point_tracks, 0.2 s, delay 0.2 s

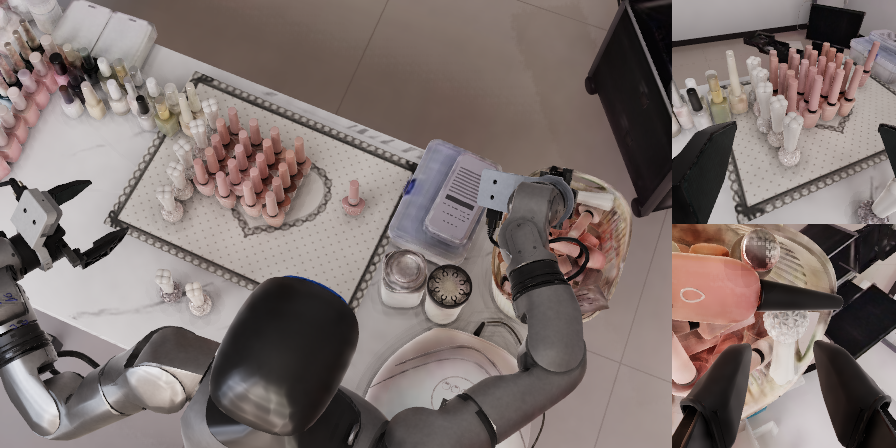R 299 -36 1312, 34 -8 94, 16 -98 -14, 36. L -300 -19 1255, 75 -49 44, 64 70 -32, 82. Camera 1320, 0 -37 -93
0: (545.9, 202.5, 1.200)
1: (554.8, 217.6, 1.316)
2: (562.7, 176.9, 1.308)
10: (18.1, 256.0, 1.202)
11: (124.6, 236.9, 1.239)
12: (79.9, 181.9, 1.271)

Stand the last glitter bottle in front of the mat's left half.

0: (548.1, 200.2, 1.213)
1: (556.1, 215.4, 1.330)
2: (564.5, 174.6, 1.322)
10: (18.1, 255.9, 1.202)
11: (124.6, 236.9, 1.238)
12: (79.9, 181.9, 1.271)
